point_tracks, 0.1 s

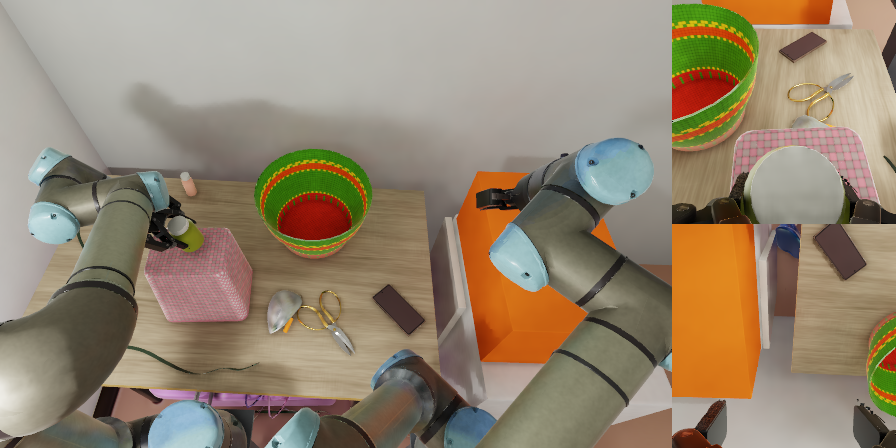R 321 -35 771, 2 8 100, -100 -2 3, 88. L -354 24 981, 63 43 65, -2 84 -54, 61. Camera 1124, 2 -57 -82
0: (538.3, 195.5, 0.652)
1: (537.8, 205.5, 0.770)
2: (479.4, 204.5, 0.773)
10: (139.0, 211.2, 0.903)
11: (182.5, 249.2, 0.959)
12: (190.0, 220.0, 1.003)

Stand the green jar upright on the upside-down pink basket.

10: (139.5, 210.9, 0.904)
11: (184.8, 241.3, 0.971)
12: (188.5, 226.9, 0.993)
